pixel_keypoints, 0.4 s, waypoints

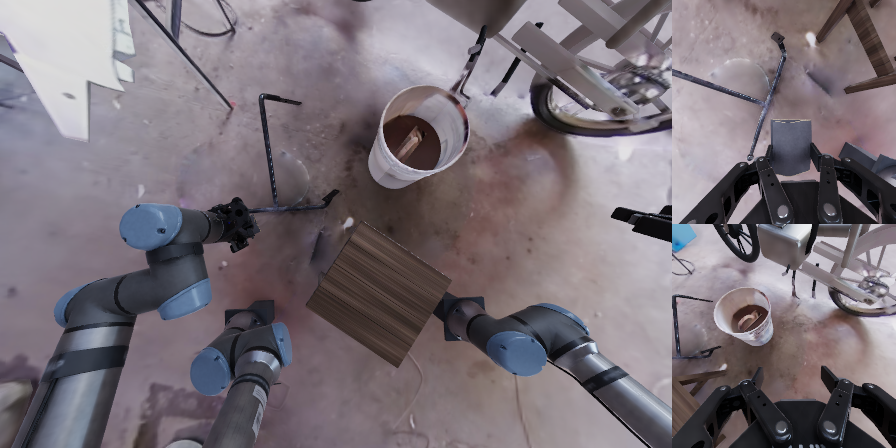R 555 -24 345, -3 -42 91, 100 -3 1, 88. L -301 15 608, -1 4 100, 43 90 -3, 60. Camera 941, 2 -4 -100

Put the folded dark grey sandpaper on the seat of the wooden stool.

L440552229459557289450529289
